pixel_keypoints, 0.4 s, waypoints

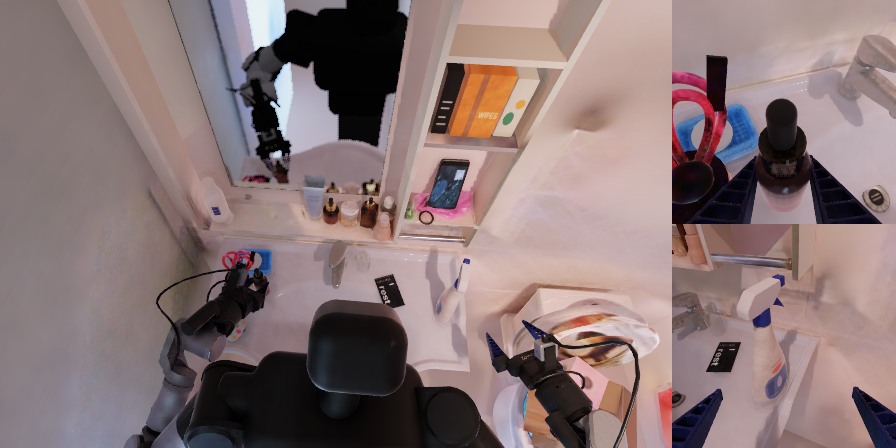R 431 266 1023, -31 -62 72, 95 -26 19, 103. L -220 168 1188, 39 -40 83, 91 32 -28, 40. Camera 1238, 1 -53 -85

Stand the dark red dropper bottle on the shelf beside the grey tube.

L421545418449517432434511426
